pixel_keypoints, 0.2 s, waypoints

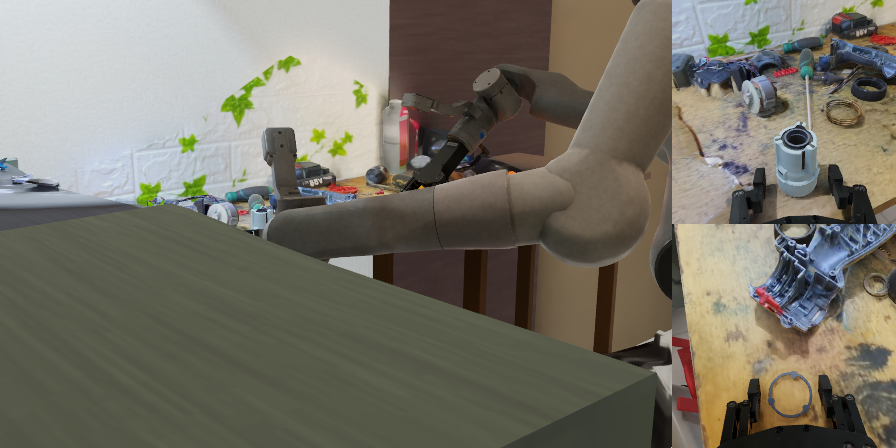R 139 -40 1514, -63 76 -16, -46 -19 86, 51. L -106 19 1257, -26 2 96, 96 -7 26, 55. Camera 326, 0 -97 -23

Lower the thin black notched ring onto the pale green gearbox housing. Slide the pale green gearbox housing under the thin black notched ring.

R617392500588473499565462502 L445520505452518504406523505
